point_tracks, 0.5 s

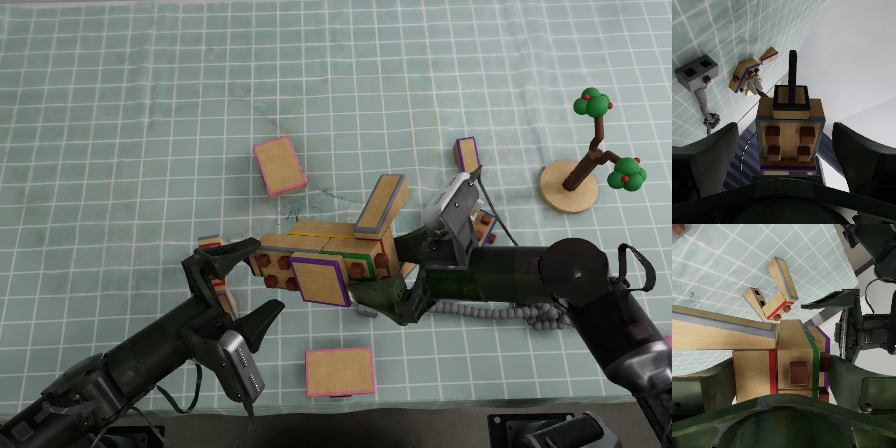R 43 53 647, -84 2 54, -45 53 -72, 74. L -90 67 686, 71 -49 50, -24 -85 -47, 87. Camera 856, 0 -38 -93
0: (475.1, 272.9, 0.583)
1: (389.2, 246.9, 0.681)
2: (356.2, 295.2, 0.613)
10: (178.3, 336.3, 0.626)
11: (248.4, 242.2, 0.661)
12: (275.2, 312.4, 0.712)

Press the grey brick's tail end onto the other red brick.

0: (475.1, 272.8, 0.583)
1: (382.5, 256.7, 0.666)
2: (364.1, 283.7, 0.628)
10: (193.2, 322.8, 0.632)
11: (261.4, 229.6, 0.666)
12: (287.4, 299.8, 0.718)
